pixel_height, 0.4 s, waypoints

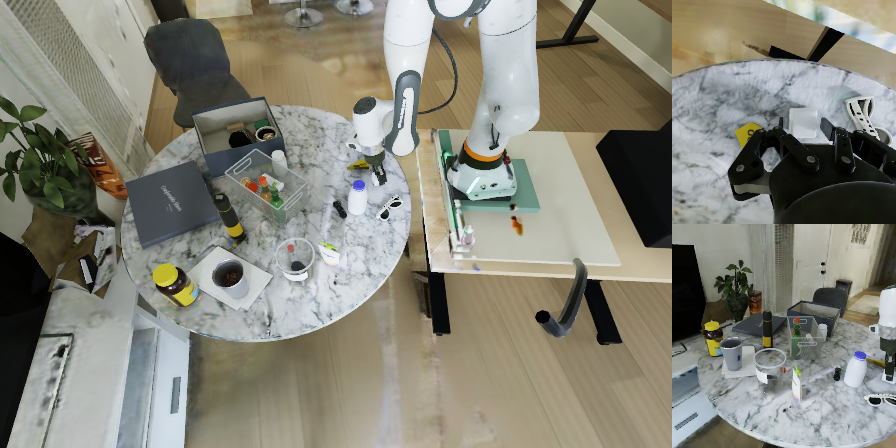R 162 940 822, 23 97 6, 26 0 -96, 68. Camera 967, 0 84 54, 100 0 0

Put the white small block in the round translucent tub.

R380177025500500500501
